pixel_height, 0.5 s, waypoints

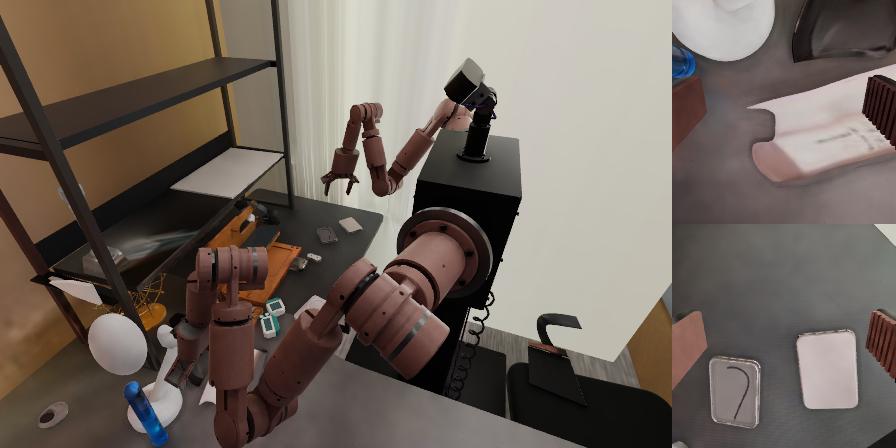R 2 672 1180, -20 97 9, 93 16 34, 81. L -292 667 442, -29 95 11, 37 0 93, 81. Camera 778, 0 56 83, 100 0 0

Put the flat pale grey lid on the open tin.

R353216033492484476500 L197369109500500500500
